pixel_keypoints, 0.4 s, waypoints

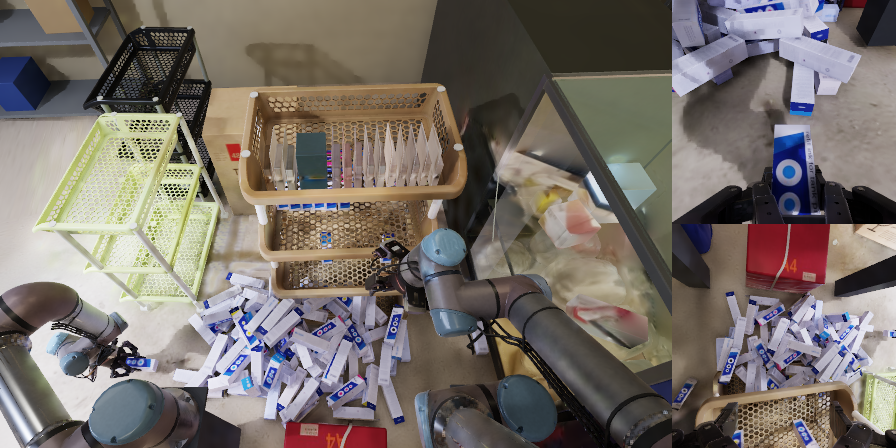R 133 179 976, -25 44 86, -97 -13 -21, 88. L -770 551 1479, 57 48 66, -4 82 -57, 41. Camera 1028, -1 -56 -83

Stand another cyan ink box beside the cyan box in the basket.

R569581500571606501530600499 L316642460333670472336663457
